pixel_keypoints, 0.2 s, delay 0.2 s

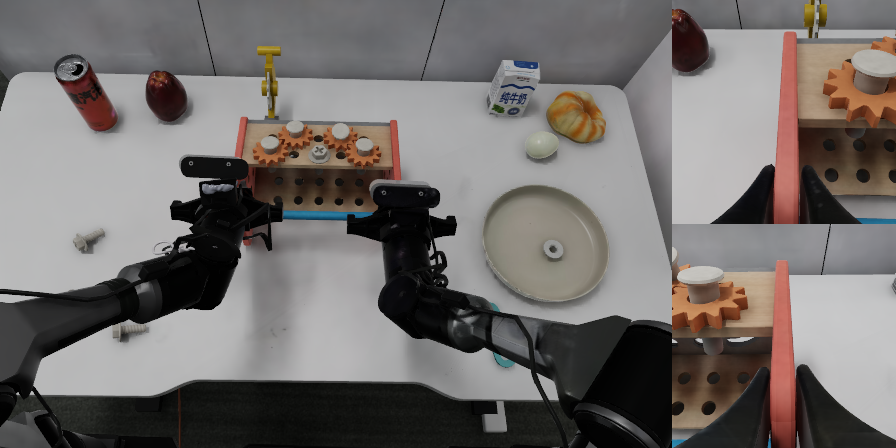R 87 -45 783, 1 -63 77, 100 2 1, 10. L -143 -50 781, -1 -45 89, 100 1 2, 11. Camera 851, 3 -41 -91

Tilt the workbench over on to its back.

R570512499555444511568445511 L390492512412437510399436511
